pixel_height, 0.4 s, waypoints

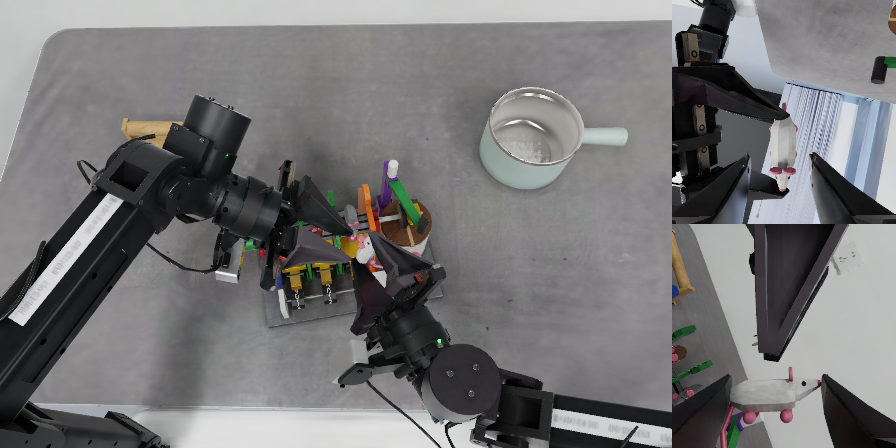R 20 576 224, -44 4 89, 38 -89 23, 51. L -11 566 234, 86 48 -18, 6 26 96, 31. Camera 866, -3 91 41, 100 3 0

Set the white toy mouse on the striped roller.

R369254290500500500493 L362249287501499500499
